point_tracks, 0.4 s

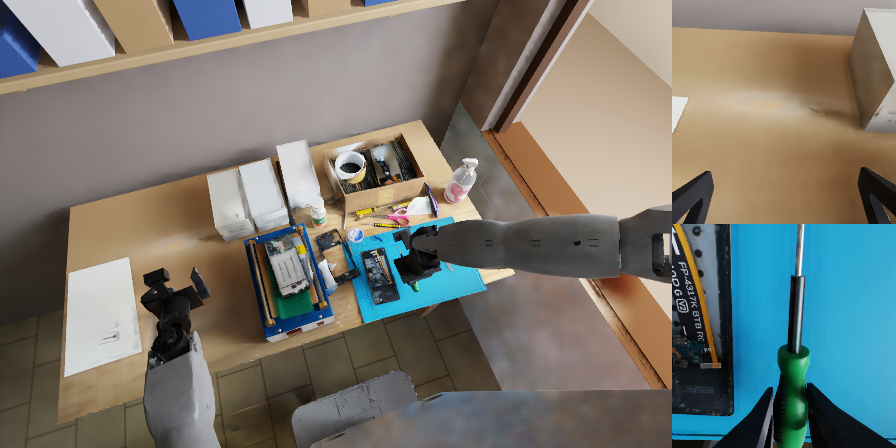R 205 143 906, 2 46 89, 94 -30 14, 21. L -395 136 827, -34 -53 77, 92 -35 16, 89. Base. Head -18 62. Camera 915, -1 -45 -89
0: (419.9, 260.3, 0.800)
1: (404.1, 278.8, 0.903)
2: (417.7, 274.0, 0.909)
10: (175.9, 314.7, 0.734)
11: (199.2, 270.6, 0.836)
12: (155.4, 287.1, 0.818)
base: (0.000, 0.000, 0.000)
head: (-0.317, 1.086)

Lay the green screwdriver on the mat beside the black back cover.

0: (419.1, 263.1, 0.810)
1: (405.9, 280.6, 0.914)
2: (415.4, 277.2, 0.918)
base: (0.000, 0.000, 0.001)
